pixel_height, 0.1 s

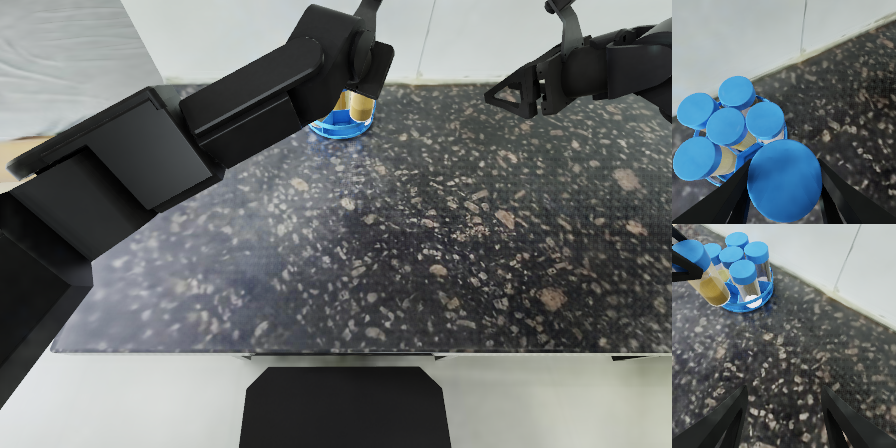R 255 290 404, -48 65 58, 78 2 62, 56. L 49 304 458, 31 68 66, 89 3 -46, 47. Base. Camera 458, 0 87 50, 100 0 0

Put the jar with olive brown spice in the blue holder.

R504089168500500500501 L353073147500499500456 B500500500
